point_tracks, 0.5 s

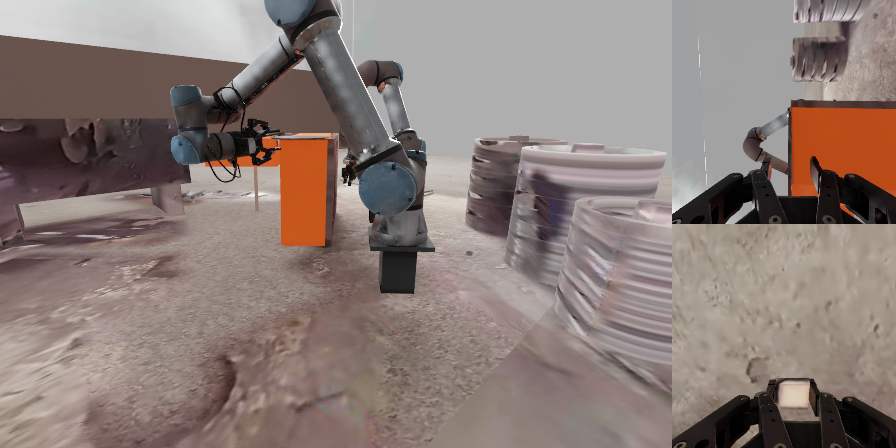R 68 -248 2033, -21 97 15, 58 24 -78, 42. L -194 -272 1070, 67 -27 69, 3 94 33, 50. Camera 453, 0 -95 -30
0: (351.3, 164.3, 2.015)
1: (344.1, 183.0, 2.057)
2: (350.2, 184.4, 2.009)
10: (244.3, 143.7, 0.987)
11: (277.2, 151.1, 1.081)
12: (275.3, 128.8, 1.058)

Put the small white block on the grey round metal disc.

0: (351.5, 159.4, 2.006)
1: (346.3, 178.7, 2.032)
2: (348.4, 179.2, 2.015)
10: (244.3, 143.5, 0.986)
11: (277.2, 151.0, 1.081)
12: (275.3, 128.7, 1.058)
